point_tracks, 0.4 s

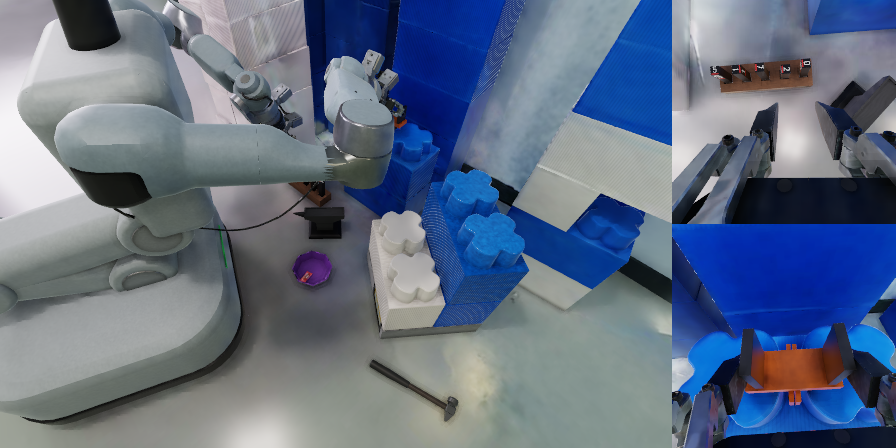R 185 -355 1044, 55 -1 84, 71 54 -45, 73. L -138 -242 1141, 28 37 89, 68 58 -46, 34. Camera 1022, 0 -62 -79
0: (377.9, 99.3, 0.944)
1: (383.4, 105.2, 1.065)
2: (406.7, 116.6, 1.023)
10: (280.9, 131.8, 1.035)
11: (300.6, 157.3, 1.129)
12: (290.9, 149.8, 1.153)

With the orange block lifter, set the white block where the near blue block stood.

0: (378.8, 103.3, 0.959)
1: (384.3, 108.8, 1.080)
2: (406.9, 120.0, 1.038)
10: (280.9, 131.8, 1.035)
11: (300.6, 157.2, 1.129)
12: (290.9, 149.7, 1.153)
